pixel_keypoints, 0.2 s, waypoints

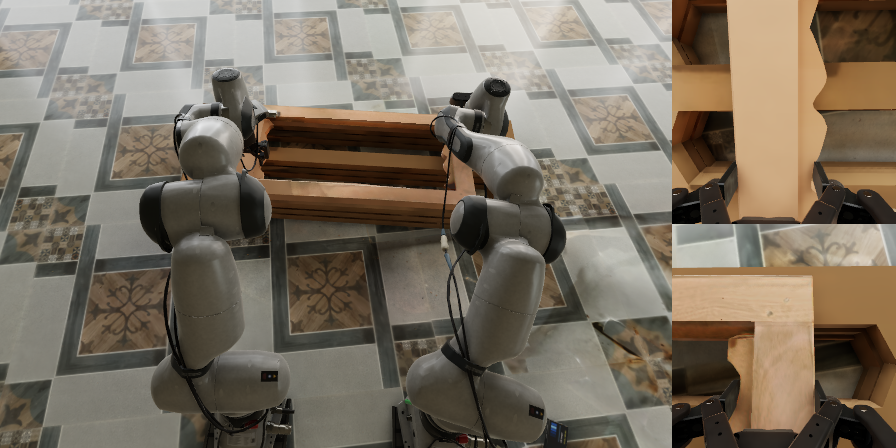R 408 -275 1368, -1 22 98, 100 7 0, 77. L -281 -197 1297, -2 49 87, 100 7 -1, 76. Camera 1187, 2 -48 -88

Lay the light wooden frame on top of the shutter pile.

R626358518607379517624381517 L409375521424412521407410520
